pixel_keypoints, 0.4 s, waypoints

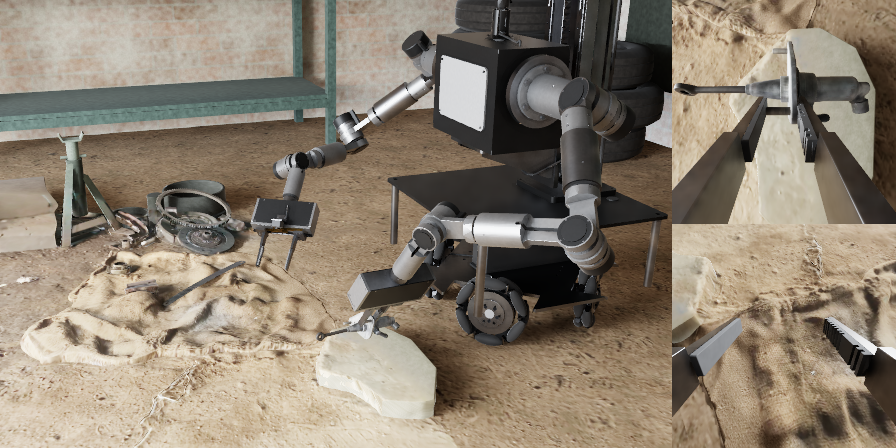R -157 98 1974, -20 86 -46, -96 -8 26, 70. L 69 205 1689, -32 59 74, 88 -11 46, 23. Camera 881, 0 -94 -34

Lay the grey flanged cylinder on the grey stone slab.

R448497500456561499420556501 L552612505536655501529657507
